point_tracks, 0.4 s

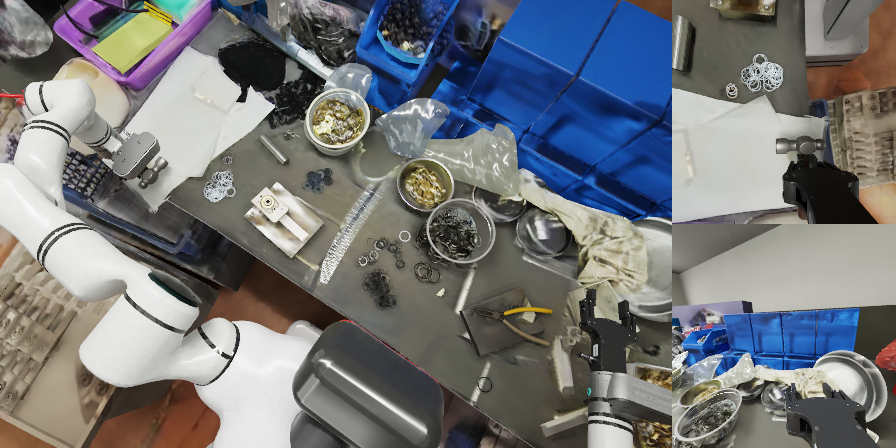R 490 144 729, 33 -79 51, 94 34 -7, 54. L -466 -128 956, -7 22 97, -58 78 -22, 20. Camera 933, 0 -27 -96
0: (608.7, 368.9, 0.667)
1: (587.2, 296.7, 0.732)
2: (627.7, 311.4, 0.726)
10: (115.7, 149.7, 0.839)
11: (133.4, 176.3, 0.952)
12: (145.1, 163.4, 0.960)

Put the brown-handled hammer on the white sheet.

0: (588.5, 360.4, 0.664)
1: (571.8, 298.3, 0.748)
2: (589.1, 315.1, 0.757)
10: (118.6, 149.9, 0.848)
11: (138.1, 173.7, 0.963)
12: (145.2, 166.0, 0.968)
